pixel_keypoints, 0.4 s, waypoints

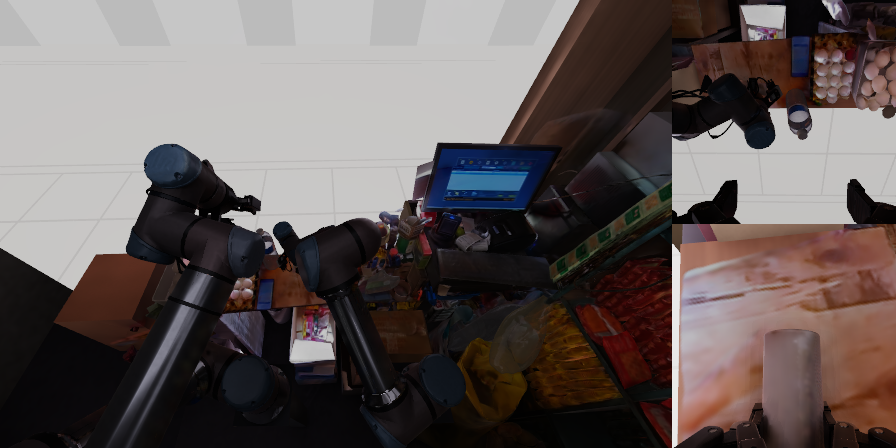R -140 213 1269, 23 62 75, -8 78 -62, 46. L -271 -36 733, 0 19 98, -100 2 -1, 87. Camera 1161, 1 -64 -77

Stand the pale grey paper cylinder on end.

R462550491472568477469575499 L384463500383481500423480500
